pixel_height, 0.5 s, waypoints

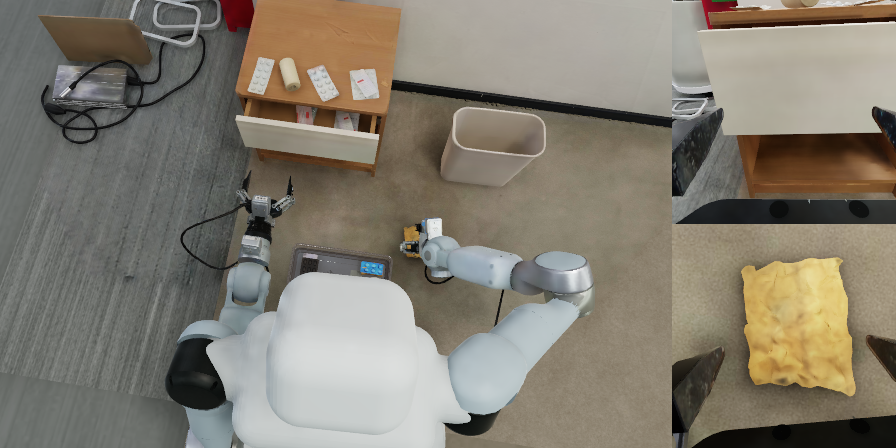R 282 1512 417, -2 94 34, 100 0 5, 100. L -157 1164 510, 12 8 99, 99 3 -12, 101. Camera 1549, 1 95 31, 100 -1 0

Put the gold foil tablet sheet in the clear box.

R418244000500497500501
